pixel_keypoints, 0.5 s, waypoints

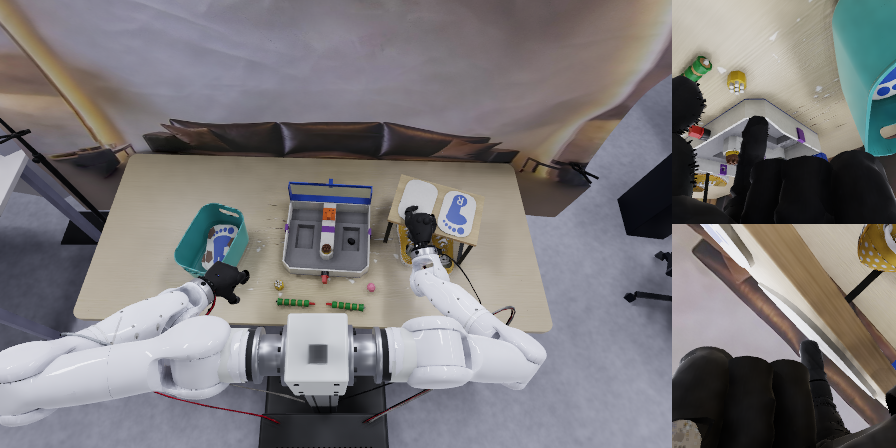R 278 -14 1300, 10 -21 97, -12 97 22, 63, tips -62 -102 199, -40 -180 205, -42 -128 96, -29 -131 86, -8 -124 84. L -294 198 1161, 33 59 74, 17 -81 57, 39, tips -22 127 203, -14 172 189, -28 134 93, -16 135 89, 2 128 78. Camera 1279, 1 -49 -87

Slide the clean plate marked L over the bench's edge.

R586506506584474504579514506t500500500i500500500l500500500 L402552516424573513420594517t500500500i500500500
